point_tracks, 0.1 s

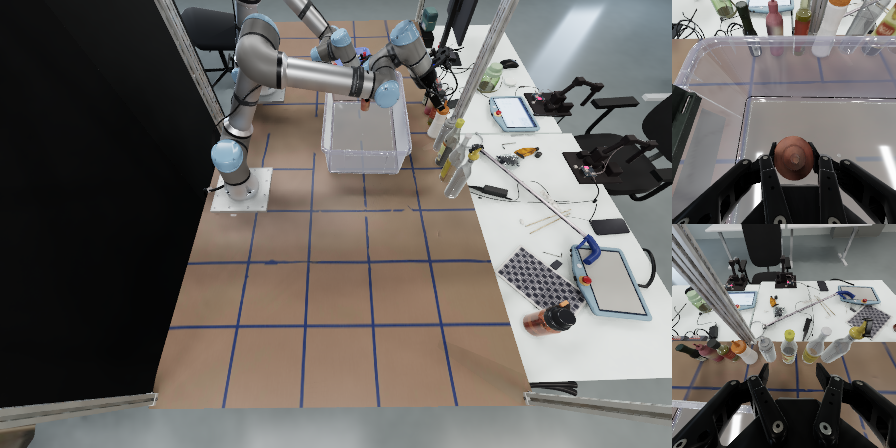R 396 -463 1018, 65 37 67, 1 87 -50, 75. L 158 -647 1358, 48 44 76, -2 87 -49, 50. Camera 995, -1 -49 -87
0: (426.7, 79.5, 0.938)
1: (437.4, 94.7, 1.042)
2: (442.5, 110.7, 0.994)
10: (357.2, 76.4, 1.267)
11: (367.3, 101.1, 1.341)
12: (366.7, 92.4, 1.375)

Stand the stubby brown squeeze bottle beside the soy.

0: (426.7, 79.4, 0.938)
1: (437.4, 94.6, 1.042)
2: (442.6, 110.7, 0.994)
10: (372.3, 51.1, 1.216)
11: (381.3, 76.6, 1.297)
12: (381.6, 72.9, 1.311)
